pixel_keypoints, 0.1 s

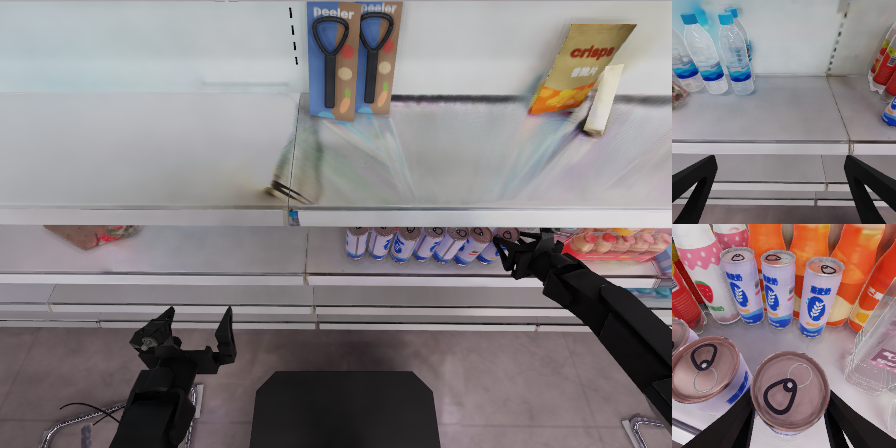R 390 33 680, -26 -49 83, 96 -26 15, 50. L -239 158 524, -1 -63 78, 100 0 1, 99. Base. Camera 717, 0 -51 -86

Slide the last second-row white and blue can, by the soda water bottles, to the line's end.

R714572497659528500679519496 L336741500399634500331634500 B500500500
